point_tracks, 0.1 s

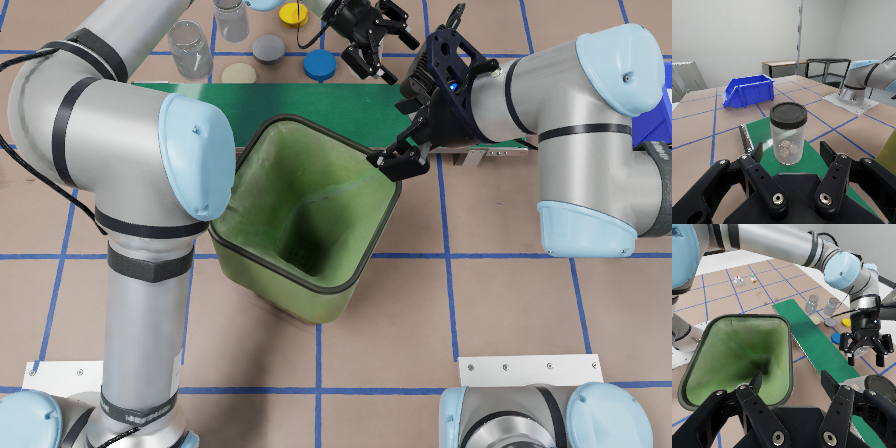R 64 -118 679, -57 4 82, 45 -82 35, 88. L 125 -283 918, 77 58 27, -48 80 -34, 87. Camera 926, 3 -38 -93
0: (453.8, 115.5, 0.581)
1: (367.4, 166.5, 0.661)
2: (401.6, 104.2, 0.698)
10: (355.4, 18.7, 0.885)
11: (393.0, 86.7, 0.900)
12: (419.5, 44.4, 0.936)

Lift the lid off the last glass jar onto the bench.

0: (453.8, 115.3, 0.580)
1: (367.4, 166.4, 0.661)
2: (401.6, 104.1, 0.698)
10: (357.5, 20.2, 0.886)
11: (395.0, 88.1, 0.900)
12: (421.5, 46.0, 0.937)
